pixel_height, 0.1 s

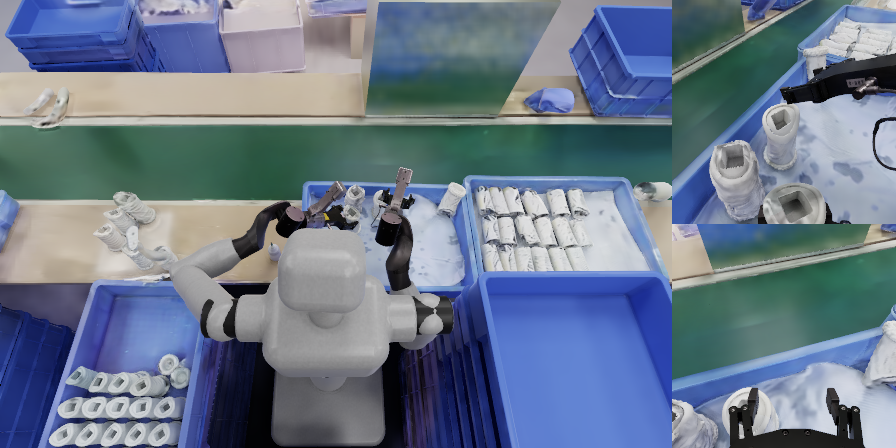R 225 1053 669, 28 53 80, 95 -1 -32, 69. L 58 1094 606, 72 57 40, 49 -2 -87, 56. Camera 1237, 1 88 47, 100 -1 0

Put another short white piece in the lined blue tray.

R399195184500500500501 L349220124499500500465
